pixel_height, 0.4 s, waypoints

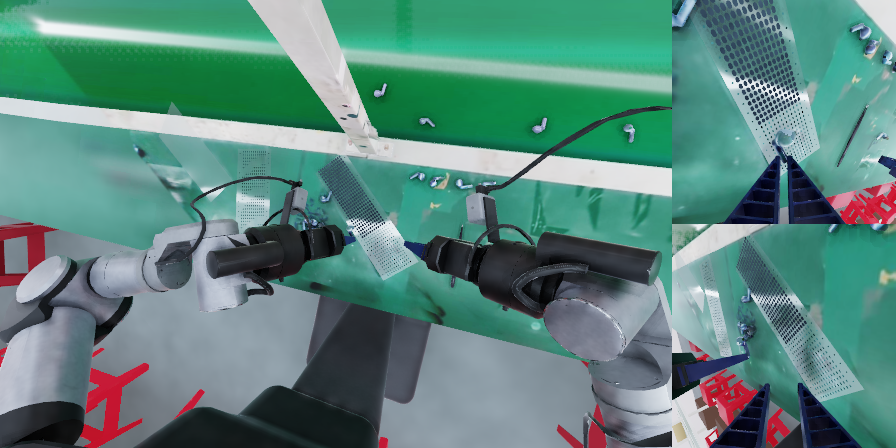R 9 574 -54, -69 69 21, 67 73 -15, 26. L -118 605 -50, 50 86 10, 83 -51 24, 8. Camera 686, -24 97 -3, 97 24 0

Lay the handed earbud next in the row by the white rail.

R399252122497481499501 L373252087519549477492
